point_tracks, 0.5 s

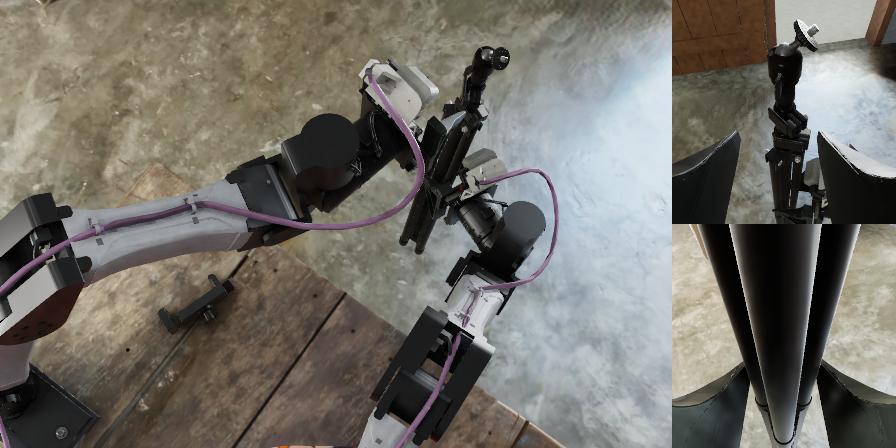R 157 -85 1281, -49 -80 34, 87 -46 18, 49. L 118 -144 955, 74 -63 23, 67 71 -23, 58. Camera 1143, 0 -31 -95
0: (481.3, 231.5, 1.240)
1: (419.0, 178.5, 1.275)
2: (457.2, 158.4, 1.287)
10: (361.6, 162.7, 0.928)
11: (462.9, 121.5, 0.946)
12: (415.5, 75.6, 0.964)

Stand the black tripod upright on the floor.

0: (480.0, 233.3, 1.244)
1: (430.2, 174.1, 1.283)
2: (443.8, 166.9, 1.287)
10: (393.9, 140.3, 0.925)
11: (495.0, 99.5, 0.944)
12: (446.7, 53.8, 0.961)
